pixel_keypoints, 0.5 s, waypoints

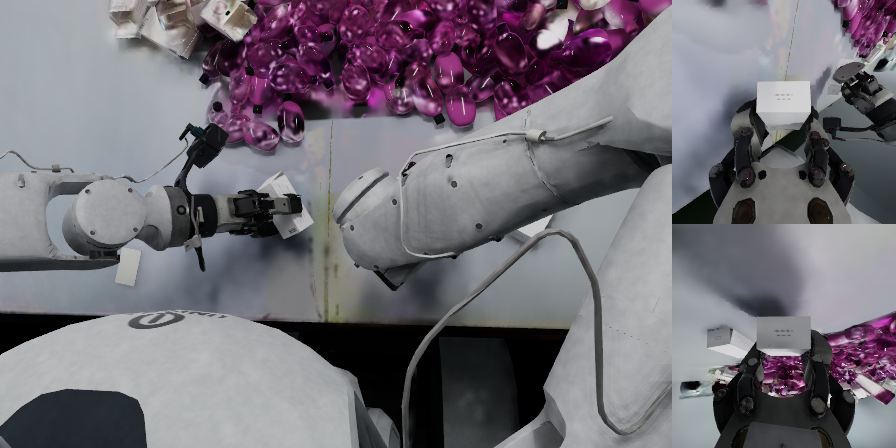R 151 -47 810, 40 -18 90, -70 -69 17, 51. L -73 -20 840, 82 -8 57, 54 -24 -81, 51. Camera 854, -21 -11 -97

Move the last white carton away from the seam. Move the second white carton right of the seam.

R576494546630478525593434528 L366478496455454513434496496
